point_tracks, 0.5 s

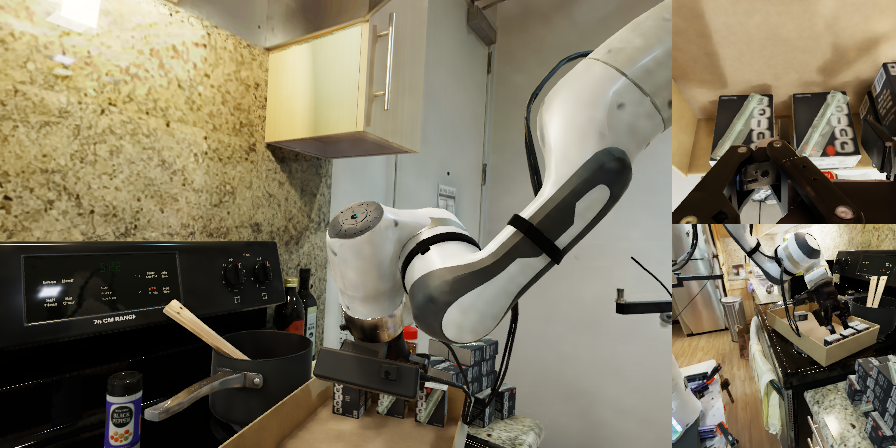R 89 271 669, 19 81 55, -91 -5 40, 57. Camera 325, 5 -100 0
0: (380.8, 341.7, 0.603)
1: (413.7, 394.7, 0.654)
2: (368.4, 384.6, 0.685)

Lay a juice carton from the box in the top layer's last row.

0: (381.9, 341.7, 0.617)
1: (413.6, 393.9, 0.667)
2: (369.3, 384.3, 0.697)
